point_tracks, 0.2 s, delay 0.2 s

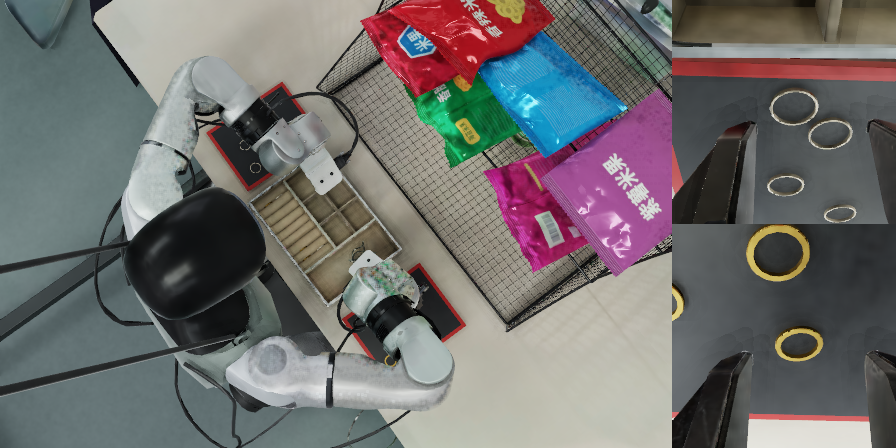R 115 138 1180, 25 32 91, 69 -72 6, 37. L -76 -124 1235, -20 1 98, -76 62 -16, 36. Camera 1220, 0 -19 -98
0: (394.4, 292.7, 1.070)
1: (395.5, 323.0, 1.178)
2: (419.7, 297.3, 1.182)
10: (301.8, 141.5, 1.117)
11: (277.8, 160.2, 1.230)
12: (303.8, 139.8, 1.239)

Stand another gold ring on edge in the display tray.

0: (394.2, 293.0, 1.081)
1: (399.3, 328.4, 1.184)
2: (423.6, 302.5, 1.188)
10: (308.7, 145.5, 1.123)
11: (280.0, 157.2, 1.234)
12: (305.7, 135.9, 1.242)
